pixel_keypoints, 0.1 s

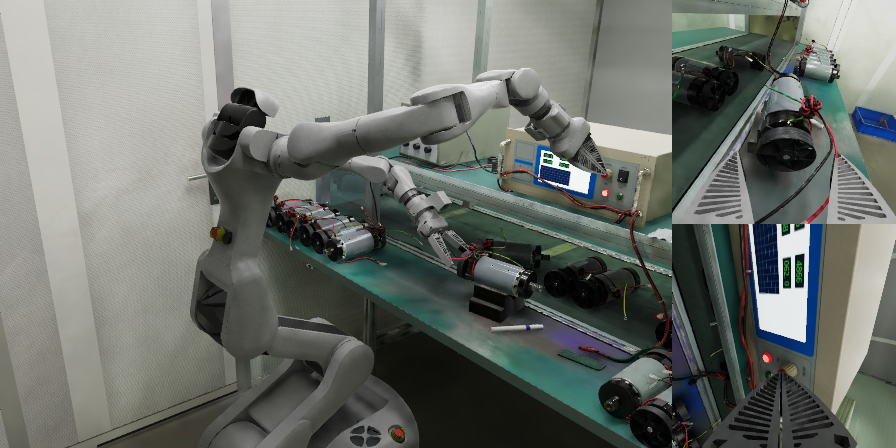R 661 -133 1478, 75 55 37, 56 -82 10, 0. L 372 108 1752, 54 74 -41, -68 10 -72, 119. Base. Camera 815, 0 -94 -34

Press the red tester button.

R734378500 L600509500611559498637549502 B500500500
